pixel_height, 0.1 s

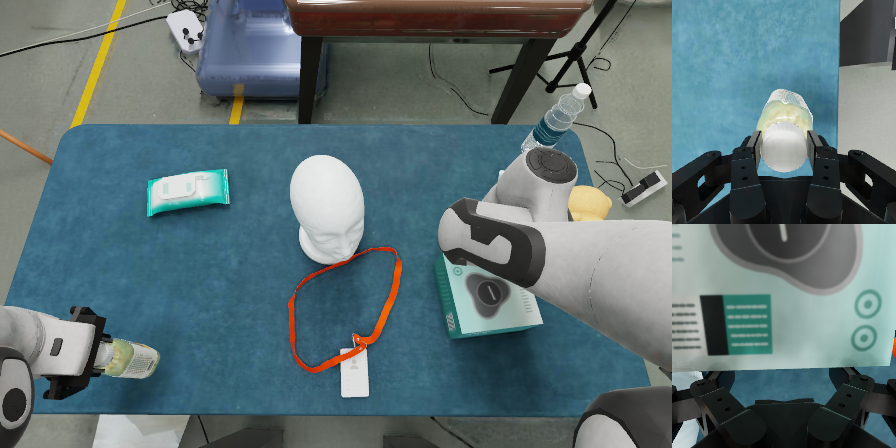R 294 790 285, -1 100 -1, -99 -1 -12, 85. L -407 692 54, 1 100 1, -6 1 -100, 40. Camera 864, 0 92 39, 100 0 0

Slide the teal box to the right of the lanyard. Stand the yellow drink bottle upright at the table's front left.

R474246074500501499500 L099357170501500501461
